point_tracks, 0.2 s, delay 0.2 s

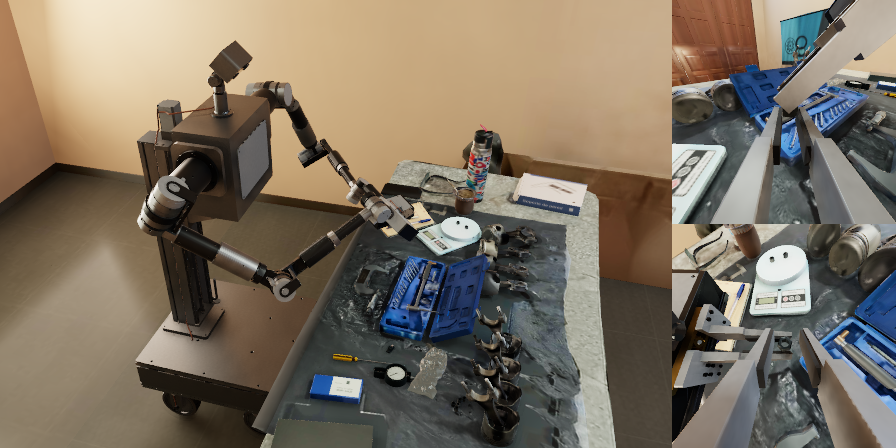R 252 19 2046, 53 31 79, 52 61 -59, 21. L 248 32 2068, 51 62 -60, -86 29 -43, 11. Base. Head 0 43. Camera 1304, 0 -83 -56
0: (394.9, 218.3, 1.951)
1: (407.4, 226.0, 2.058)
2: (414.7, 233.6, 2.033)
10: (389.4, 211.7, 2.140)
11: (405.4, 234.7, 2.061)
12: (412.9, 231.9, 2.075)
base: (0.000, 0.000, 0.000)
head: (0.000, 0.751)

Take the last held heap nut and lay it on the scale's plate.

0: (396.3, 213.3, 1.934)
1: (409.0, 221.2, 2.041)
2: (416.4, 228.9, 2.016)
10: (389.4, 211.7, 2.140)
11: (406.1, 234.4, 2.063)
12: (412.2, 232.2, 2.074)
base: (0.000, 0.000, 0.001)
head: (0.000, 0.748)
